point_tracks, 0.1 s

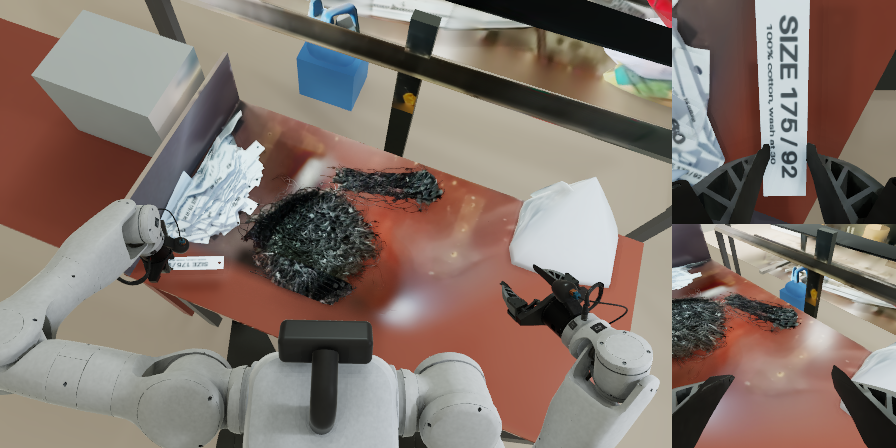R 379 108 983, -32 -47 82, 93 -34 16, 82. L -414 96 1196, -2 37 93, 3 93 -37, 33. Camera 1203, 2 -38 -93
0: (561.8, 313.3, 0.884)
1: (498.9, 285.7, 0.975)
2: (541.8, 267.8, 0.991)
10: (154.3, 246.7, 1.085)
11: (169.4, 272.6, 1.187)
12: (171.4, 252.5, 1.206)

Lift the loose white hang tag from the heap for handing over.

10: (166.6, 229.5, 1.079)
11: (179.2, 255.0, 1.183)
12: (181.7, 237.2, 1.199)
